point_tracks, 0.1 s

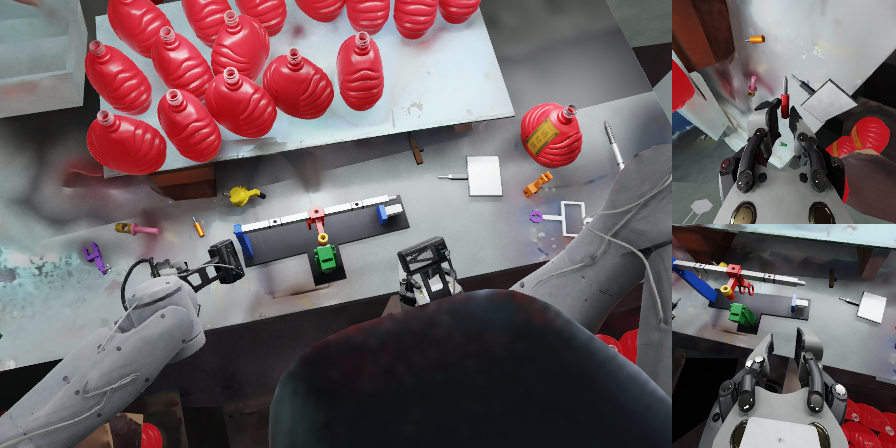R 127 65 912, -34 -55 76, 92 -37 15, 30. L -286 100 951, -24 -11 96, 33 93 19, 10. Camera 1042, 0 -32 -95
0: (446.7, 310.5, 0.821)
1: (397.8, 268.3, 0.908)
2: (424.5, 257.1, 0.916)
10: (170.7, 297.5, 0.836)
11: (177.3, 288.3, 0.954)
12: (170.9, 273.2, 0.948)

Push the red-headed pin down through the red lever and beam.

0: (446.8, 310.5, 0.821)
1: (397.8, 268.3, 0.908)
2: (424.7, 257.0, 0.916)
10: (189.0, 296.3, 0.828)
11: (188.9, 280.5, 0.943)
12: (186.3, 269.8, 0.938)
